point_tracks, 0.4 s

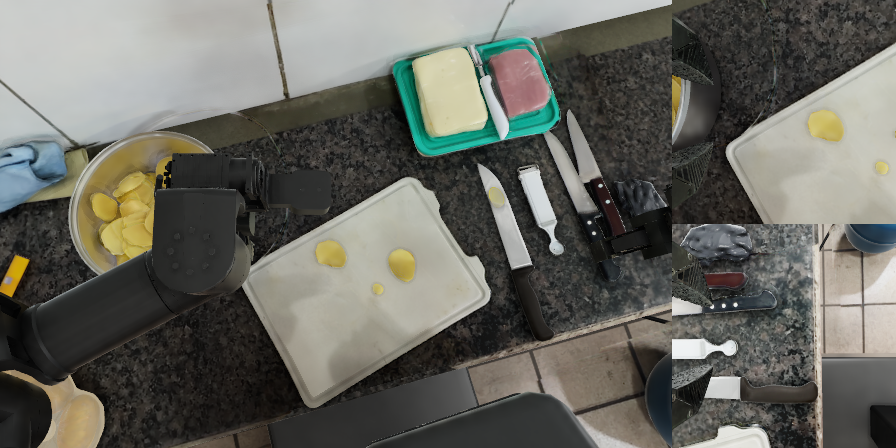R 416 36 808, 0 21 98, -97 25 -5, 55. L -133 5 831, 0 22 98, 0 98 -22, 54. Camera 958, 0 -22 -98
0: (664.3, 232.2, 0.691)
1: (640.4, 241.8, 0.810)
2: (592.5, 254.5, 0.806)
10: (234.6, 207.4, 0.714)
11: (247.8, 250.9, 0.823)
12: (249.6, 203.6, 0.839)

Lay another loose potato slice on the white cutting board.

0: (664.3, 232.2, 0.691)
1: (640.5, 241.7, 0.810)
2: (592.4, 254.4, 0.806)
10: (157.3, 197.0, 0.729)
11: (184.3, 242.7, 0.838)
12: (178.7, 192.2, 0.855)
